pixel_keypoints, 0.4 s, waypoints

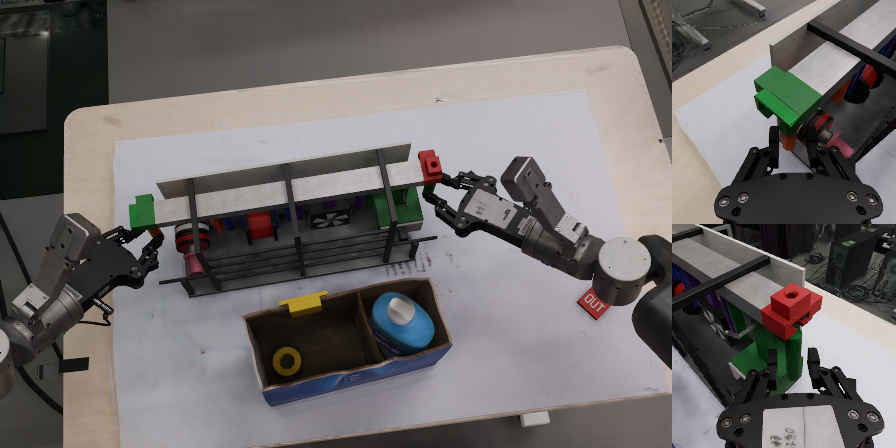R 145 -47 979, -79 -42 44, 57 -76 30, 27. L -256 19 953, 52 -55 65, 82 54 -20, 24. Camera 1030, 0 -36 -93

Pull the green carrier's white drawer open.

R672497508588459510602428507 L229618484313549484285520485
